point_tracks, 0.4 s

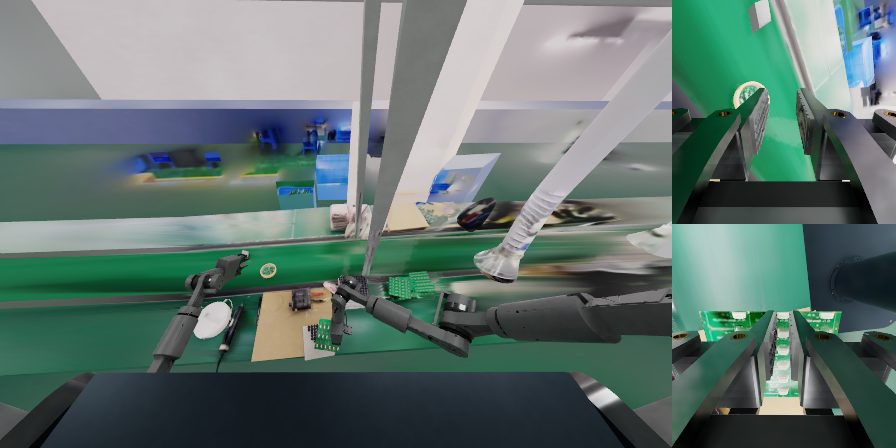R 6 465 772, -1 73 68, -13 67 -73, 9. L -435 181 900, 1 1 100, 33 -94 0, 23. Base. Camera 956, 1 -73 -68
0: (337.7, 326.8, 0.690)
1: (337.8, 333.4, 0.782)
2: (336.9, 341.3, 0.761)
10: (231.0, 267.5, 0.780)
11: (246.7, 257.6, 0.900)
12: (243.7, 266.1, 0.900)
base: (0.000, 0.000, 0.000)

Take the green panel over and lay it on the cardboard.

0: (337.7, 326.7, 0.690)
1: (337.6, 334.6, 0.779)
2: (337.0, 340.0, 0.765)
10: (236.2, 268.1, 0.783)
11: (252.0, 258.8, 0.903)
12: (249.2, 267.5, 0.902)
base: (0.000, 0.000, 0.001)
